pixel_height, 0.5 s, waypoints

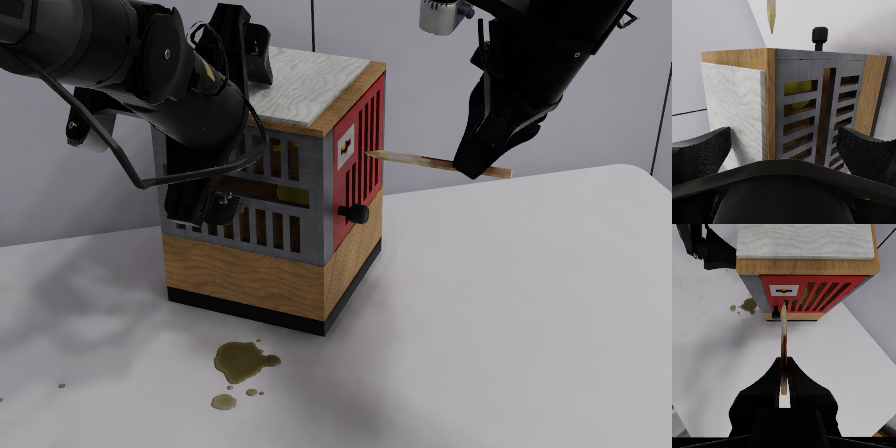R 104 345 693, -41 89 17, 36 -1 93, 6. L -76 345 726, 26 63 73, -21 78 -60, 100. Camera 509, 0 50 86, 100 0 0

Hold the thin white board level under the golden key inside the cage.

R470158165500500500494 L224158163497500501500
